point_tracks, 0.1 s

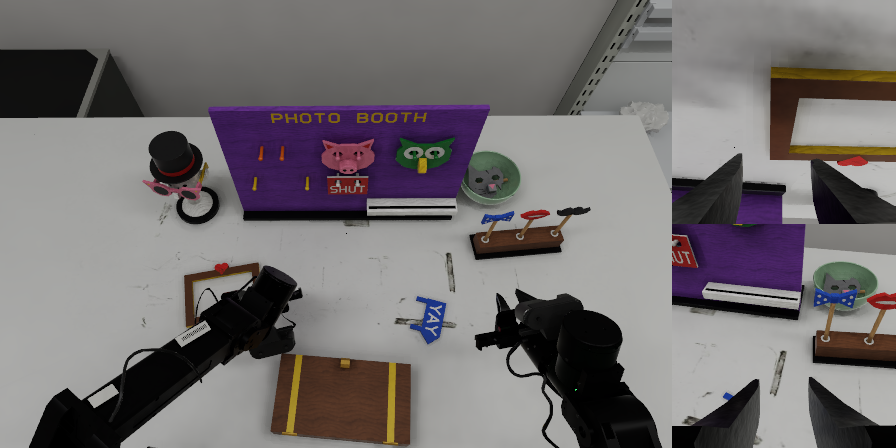R 274 117 736, -15 -49 86, 98 -16 8, 29. L -153 134 911, -10 -13 99, -97 22 -7, 37. Camera 908, -1 -49 -87
0: (551.4, 353.5, 0.633)
1: (495.0, 300.7, 0.734)
2: (524.4, 295.3, 0.738)
10: (252.8, 311.9, 0.793)
11: (243.0, 296.0, 0.909)
12: (272.0, 289.2, 0.913)

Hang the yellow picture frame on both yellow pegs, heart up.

0: (551.4, 353.5, 0.633)
1: (494.7, 300.8, 0.734)
2: (524.7, 295.3, 0.738)
10: (251.4, 312.7, 0.791)
11: (241.8, 297.3, 0.908)
12: (270.5, 291.9, 0.912)
